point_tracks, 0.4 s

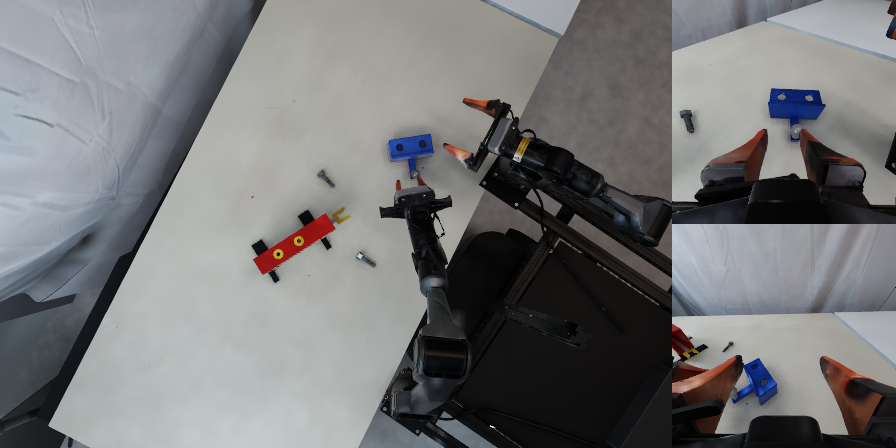R 273 -218 1311, -85 -43 29, 47 -88 8, 99. L 173 -93 1405, -12 -76 64, 99 -17 -2, 40. Camera 1469, 0 -4 -100
0: (512.0, 146.2, 1.276)
1: (448.2, 148.5, 1.306)
2: (472.8, 101.4, 1.316)
10: (420.3, 223.1, 1.327)
11: (422.1, 182.4, 1.404)
12: (397.0, 186.7, 1.405)

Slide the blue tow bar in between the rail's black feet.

10: (425.1, 220.0, 1.339)
11: (426.9, 180.0, 1.416)
12: (402.4, 183.8, 1.417)
